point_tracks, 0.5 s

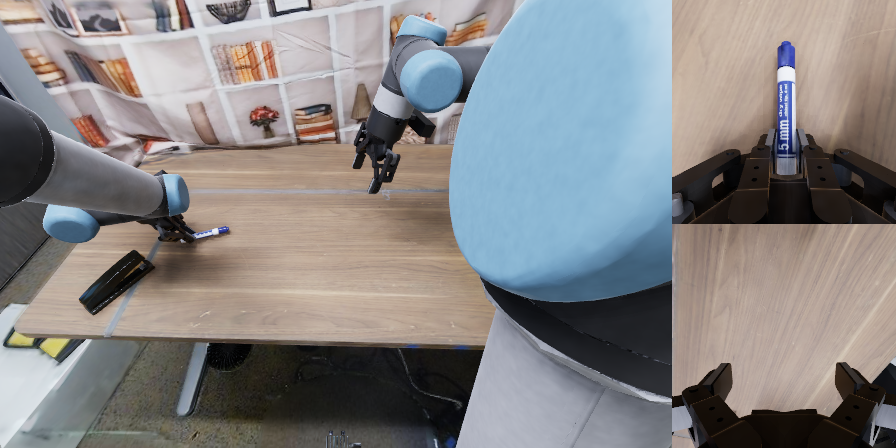R 62 -101 690, -28 73 63, 32 68 -65, 85. L -383 27 813, 41 52 75, 33 68 -65, 16. Camera 633, -1 -69 -73
0: (384.9, 127.4, 0.615)
1: (355.7, 164.4, 0.725)
2: (374.1, 192.6, 0.656)
10: (147.9, 208.5, 0.723)
11: (188.0, 239.3, 0.801)
12: (187.8, 229.5, 0.825)

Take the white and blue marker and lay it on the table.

0: (384.9, 127.5, 0.615)
1: (355.7, 164.5, 0.725)
2: (374.1, 192.6, 0.656)
10: (148.8, 210.0, 0.726)
11: (188.8, 244.4, 0.795)
12: (188.3, 227.0, 0.837)
